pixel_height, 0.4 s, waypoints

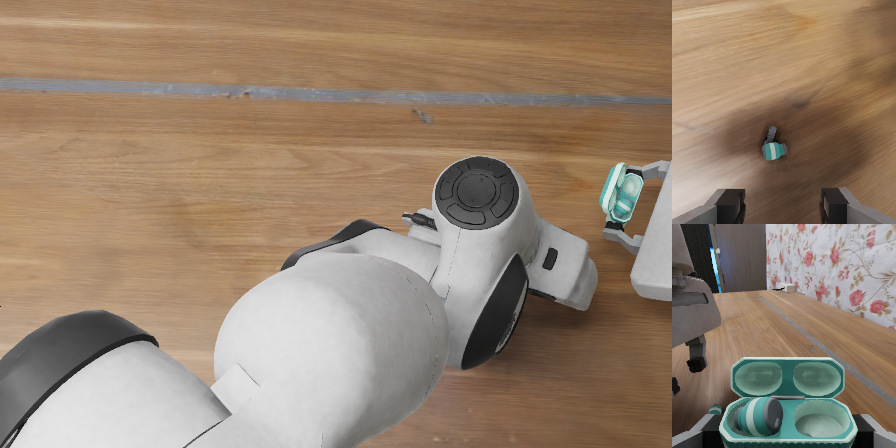R 322 895 385, -81 45 38, 42 0 91, 61. L 189 934 315, 26 96 7, 88 -20 -42, 42. Camera 1008, 0 93 37, 100 0 0

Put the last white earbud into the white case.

R626204111500500500494 L503278052525521508501
